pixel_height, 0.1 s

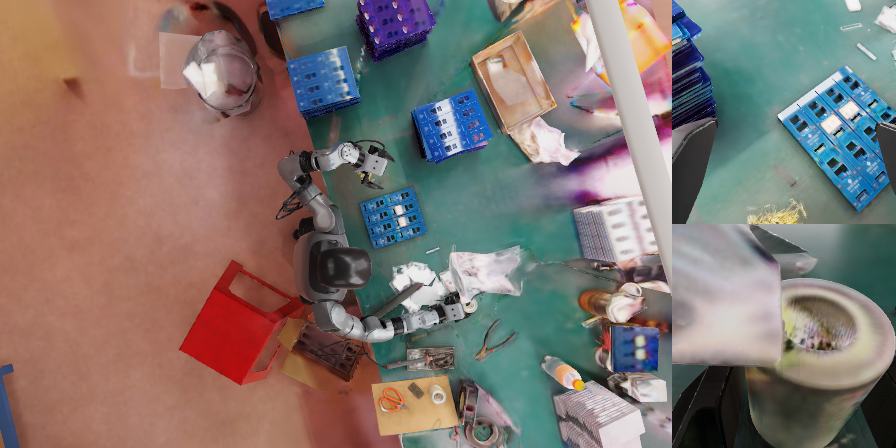R 363 1991 -242, 91 30 29, 30 0 -95, 50. L 77 1781 164, 74 59 -32, -39 -1 -92, 82. Camera 2019, -4 100 1, 100 4 0

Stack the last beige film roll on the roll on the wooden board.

R470306031500501499458 L386174238
